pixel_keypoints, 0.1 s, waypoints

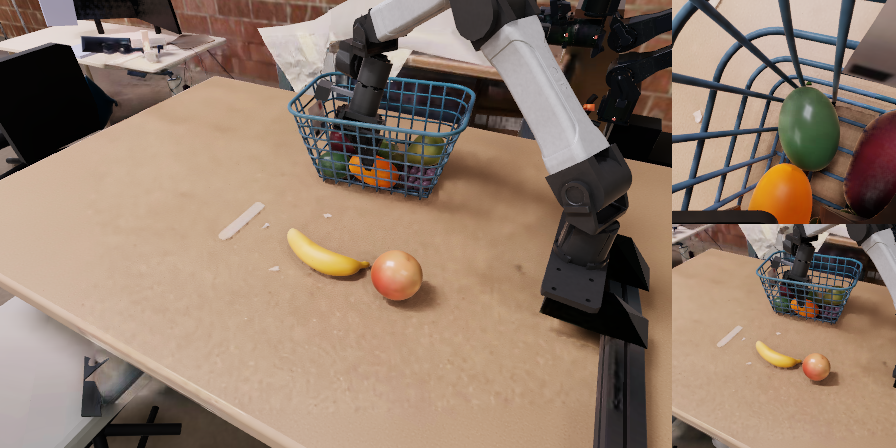R 70 -134 890, -28 86 43, 7 -43 90, 70. Camera 515, -2 -78 -63

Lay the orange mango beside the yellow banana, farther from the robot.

R553322500533416497534397503
